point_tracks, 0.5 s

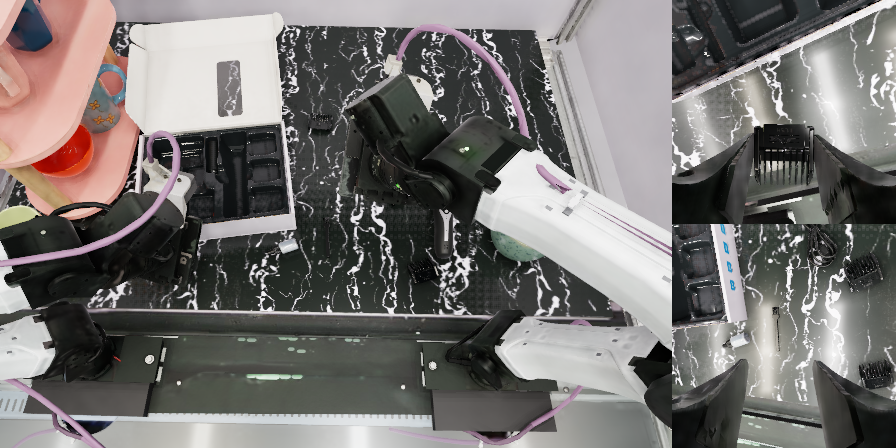R 43 -60 621, -21 -21 95, 97 9 24, 52. L -251 53 690, 14 -15 98, 96 26 -10, 46. Camera 724, 1 -45 -90
0: (394.7, 195.2, 0.507)
1: (342.2, 179.8, 0.612)
2: (389.3, 185.5, 0.630)
10: (134.8, 277.6, 0.572)
11: (198.6, 262.8, 0.686)
12: (160.8, 251.8, 0.693)

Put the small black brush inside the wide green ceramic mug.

0: (353.5, 219.8, 0.563)
1: (322.7, 212.9, 0.679)
2: (363.4, 213.5, 0.685)
10: (77.4, 275.0, 0.532)
11: (135.7, 252.2, 0.650)
12: (122.8, 251.0, 0.651)
